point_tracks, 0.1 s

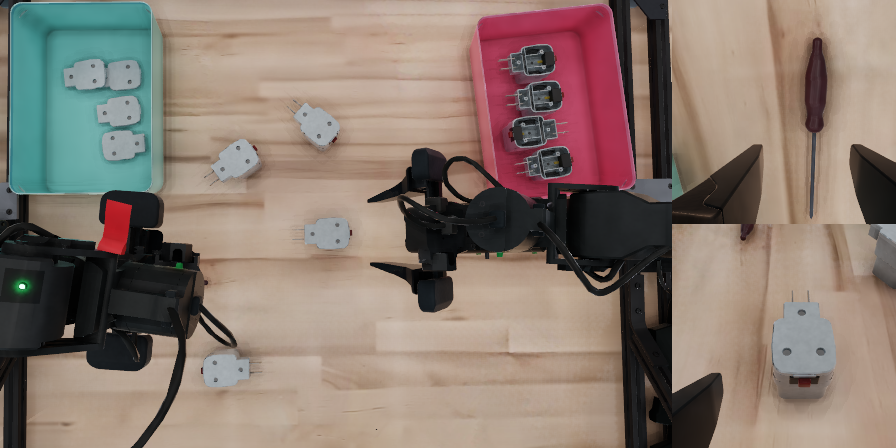R 54 10 608, -83 5 55, -4 -100 3, 74. L -222 62 584, 0 4 100, -7 100 -4, 36. Camera 700, 2 -4 -100
0: (474.8, 227.7, 0.541)
1: (381.0, 270.0, 0.606)
2: (377.7, 194.8, 0.609)
10: (102.6, 283.2, 0.465)
11: (148.2, 299.1, 0.583)
12: (152.3, 252.0, 0.586)

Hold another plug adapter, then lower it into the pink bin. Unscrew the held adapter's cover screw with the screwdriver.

0: (464.6, 228.2, 0.565)
1: (375.1, 269.0, 0.629)
2: (372.2, 196.2, 0.633)
10: (123.5, 296.7, 0.488)
11: (161.4, 309.8, 0.607)
12: (165.8, 265.0, 0.610)
